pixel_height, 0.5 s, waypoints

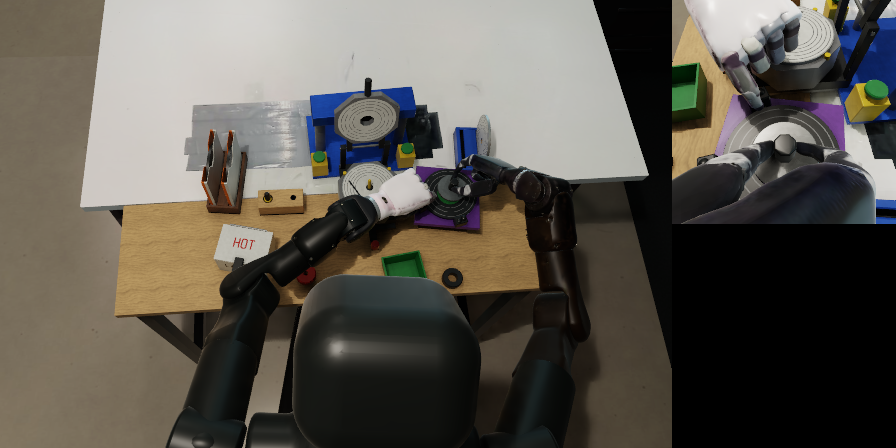R 259 1074 554, -71 71 -3, -3 1 100, 17, tips -19 88 180, -20 125 190, -27 87 128, -44 92 126, -64 97 121. L 196 1107 516, 33 93 16, 82 -37 45, 18, tips -2 106 162, -4 149 168, 13 111 115, 30 104 112, 46 110 111. Camera 1180, 1 92 40, 100 -1 0

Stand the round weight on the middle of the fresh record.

R452189090499500498483i500500500 L422207073500500500482t500500500i500500500
